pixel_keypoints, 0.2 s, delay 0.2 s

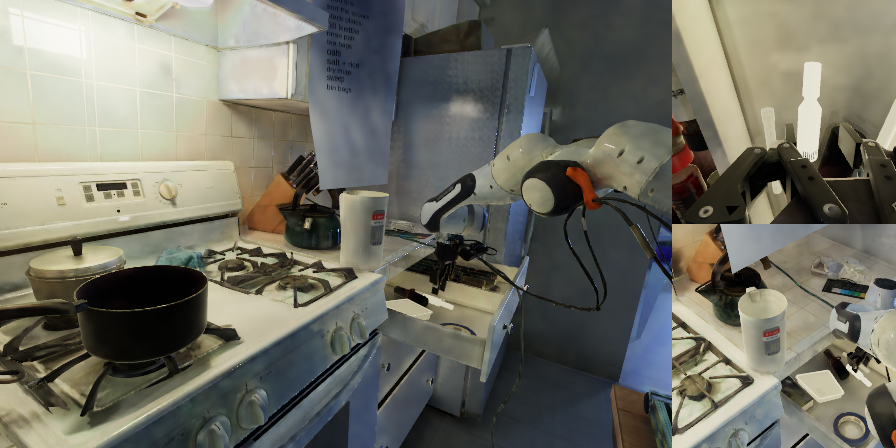R 340 216 1225, -12 95 28, -67 13 -73, 43. Camera 514, 7 -98 -21

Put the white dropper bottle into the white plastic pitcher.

R608548503607595504596602498
